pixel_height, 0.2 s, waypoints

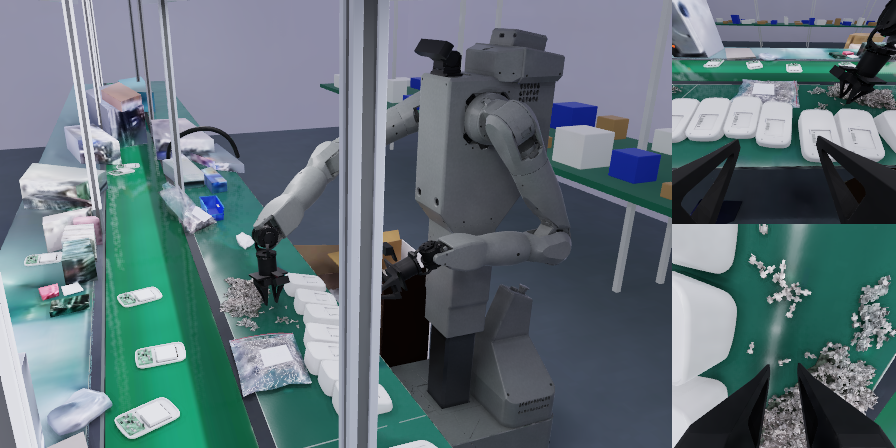R -202 854 1645, 7 99 -10, -85 0 -53, 33. L 94 744 1503, -87 36 -33, -36 1 93, 89. Camera 883, 0 34 94, 100 0 0

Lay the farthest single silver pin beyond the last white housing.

R271301027499501500501 L369288141
